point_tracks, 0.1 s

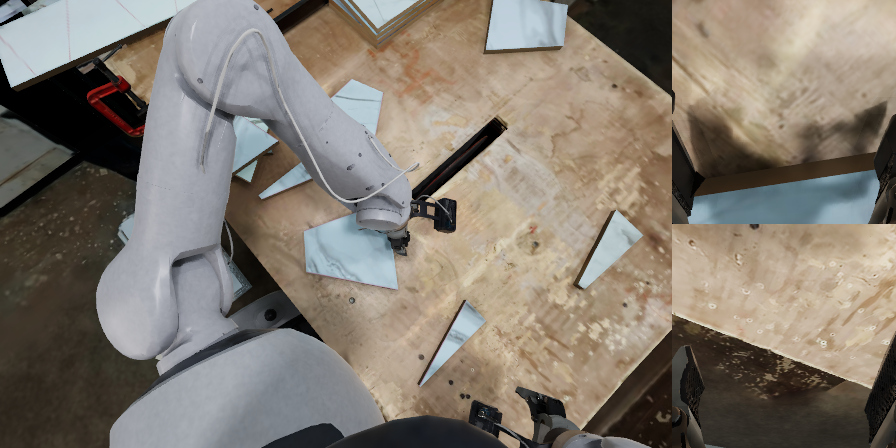R 326 343 539, 9 27 96, 30 -93 23, 95. L 167 19 757, 37 25 89, -11 97 -23, 98. Camera 755, 0 -24 -97
0: (568.0, 452.7, 0.424)
1: (519.4, 459.3, 0.526)
2: (529.9, 387.7, 0.552)
10: (394.6, 218.6, 0.650)
11: (403.3, 256.0, 0.744)
12: (406.0, 208.6, 0.771)

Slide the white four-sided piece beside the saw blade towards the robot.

0: (567.8, 453.0, 0.424)
1: (519.3, 459.4, 0.526)
2: (529.8, 387.9, 0.552)
10: (388.5, 219.3, 0.656)
11: (397.4, 256.4, 0.750)
12: (400.2, 209.2, 0.777)
